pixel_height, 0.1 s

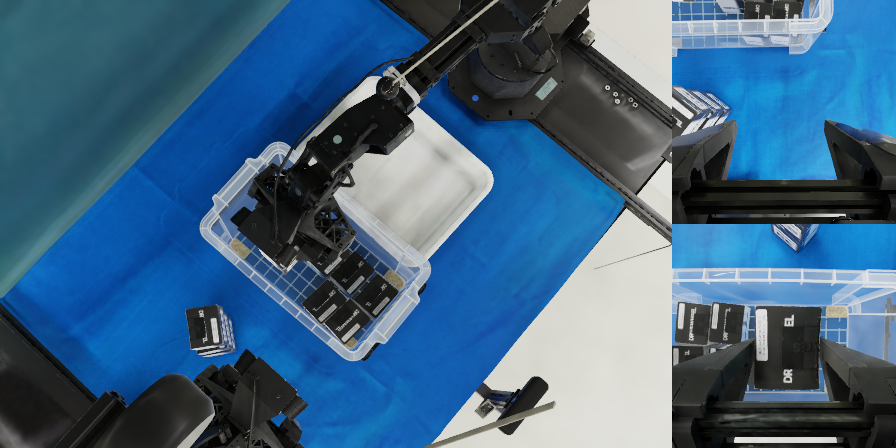R -70 1020 183, -30 88 -36, -76 0 65, 47. L -88 961 -28, 33 87 37, 75 0 -66, 69. Camera 1230, 0 98 20, 100 0 0

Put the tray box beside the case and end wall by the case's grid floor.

R286250185499500500495 L268396269500500500501
